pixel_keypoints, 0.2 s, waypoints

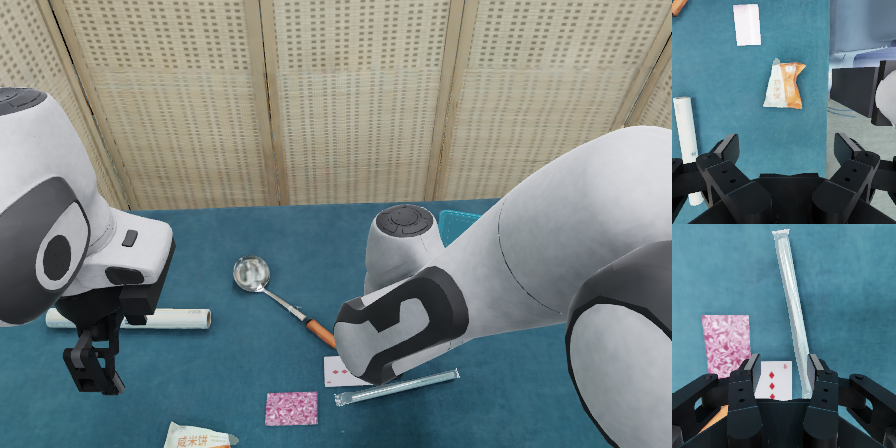R 86 224 851, 1 70 71, 3 71 -70, 43. L -245 150 599, 1 73 68, 0 68 -73, 85. Camera 835, -1 -70 -71

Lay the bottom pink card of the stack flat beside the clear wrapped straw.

R558639498548666508554737487 L267592511289738524309647497
